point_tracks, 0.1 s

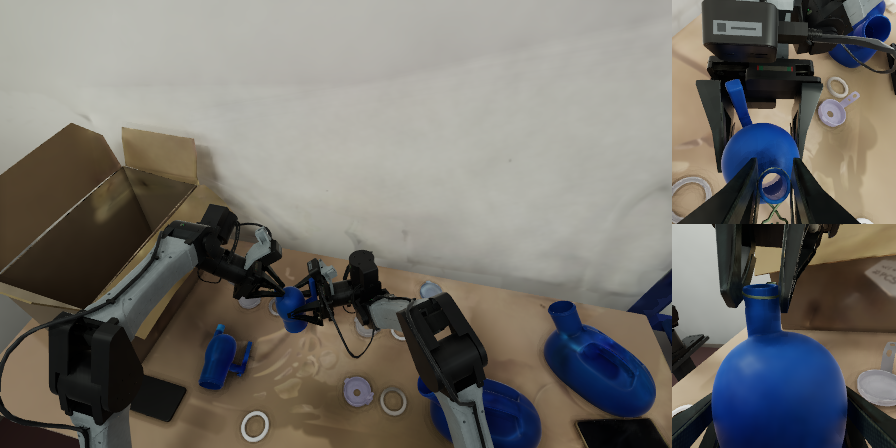R -100 183 827, -98 17 -10, -18 -56 81, 66. L -126 140 780, 79 45 41, 15 51 -85, 22. Camera 864, 0 -69 -73
0: (343.3, 293.1, 0.838)
1: (294.3, 317.3, 0.792)
2: (291.3, 289.9, 0.861)
10: (228.3, 265.6, 0.731)
11: (278.5, 294.4, 0.762)
12: (278.3, 281.7, 0.798)

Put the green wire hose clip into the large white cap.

0: (343.8, 294.1, 0.840)
1: (294.2, 311.8, 0.810)
2: (292.5, 297.6, 0.847)
10: (224.6, 260.9, 0.717)
11: (277.2, 284.6, 0.758)
12: (277.1, 278.4, 0.775)
